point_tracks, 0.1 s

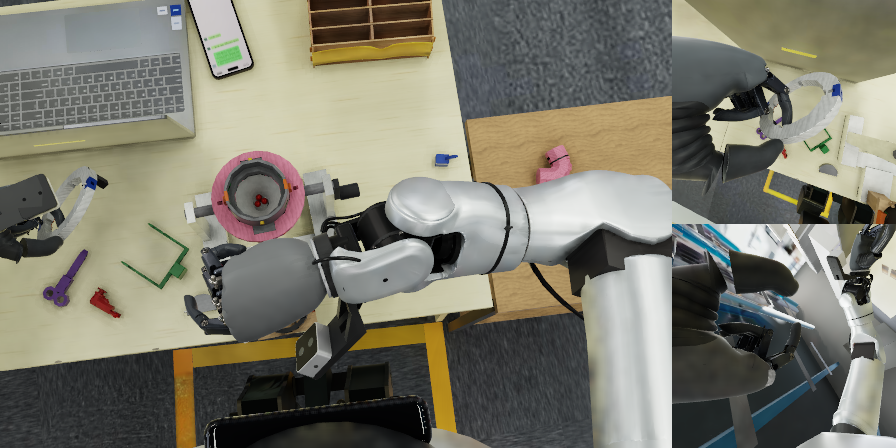R -124 67 785, -81 -18 56, -58 39 -72, 38, tips 69 89 123, 68 128 145, 46 91 76, 21 106 83, 1 113 79. L -370 13 1053, 67 47 58, 7 74 -67, 16, tips 58 -113 92, 56 -133 123, 32 -104 59, 13 -114 66, -8 -116 61. Camera 1233, 0 -20 -98
0: (307.0, 321.1, 0.718)
1: (231.8, 278.8, 0.806)
2: (191.7, 304.8, 0.765)
3: (0.069, 0.089, 0.123)
4: (0.068, 0.128, 0.145)
5: (0.046, 0.091, 0.076)
6: (0.021, 0.106, 0.083)
7: (0.001, 0.113, 0.079)
10: (-23.9, 189.9, 0.983)
11: (57.5, 244.0, 1.041)
12: (62.0, 224.0, 1.065)
13: (0.058, -0.113, 0.092)
14: (0.056, -0.133, 0.123)
15: (0.032, -0.104, 0.059)
16: (0.013, -0.114, 0.066)
17: (-0.008, -0.116, 0.061)

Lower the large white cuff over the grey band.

0: (307.8, 319.7, 0.723)
1: (231.7, 278.3, 0.810)
2: (193.1, 302.6, 0.769)
3: (0.070, 0.089, 0.123)
4: (0.069, 0.128, 0.145)
10: (-4.1, 181.0, 0.955)
11: (77.6, 240.1, 1.000)
12: (82.7, 229.1, 1.014)
